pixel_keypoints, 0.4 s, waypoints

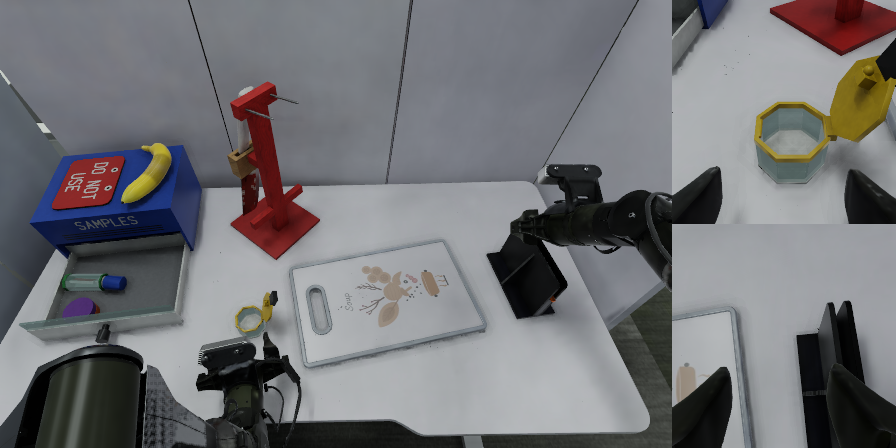R 337 6 635, -9 4 100, 100 -2 9, 48. L -161 215 663, -19 -35 92, 98 -17 13, 65. Camera 699, -2 -63 -78

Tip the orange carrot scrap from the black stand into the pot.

R755480581695524555728519552 L410755500437669501387686500
